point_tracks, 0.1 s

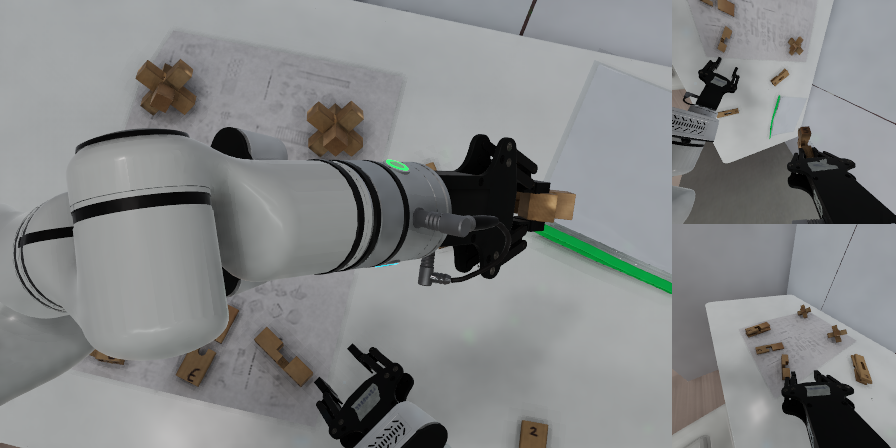R 8 148 863, -45 -39 81, 71 -71 5, 39. L 133 -13 609, 66 -3 75, 11 -98 -14, 19. Camera 949, 0 -29 -96
0: (406.9, 446.3, 0.766)
1: (323.2, 395.8, 0.861)
2: (365.7, 352.7, 0.864)
10: (427.8, 208.5, 0.519)
11: (531.5, 177.3, 0.607)
12: (523.7, 232.8, 0.612)

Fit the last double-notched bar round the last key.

0: (399.3, 445.5, 0.771)
1: (313.1, 401.2, 0.865)
2: (356.1, 357.3, 0.872)
10: (427.9, 208.4, 0.519)
11: (529.7, 190.8, 0.608)
12: (525.7, 219.3, 0.611)
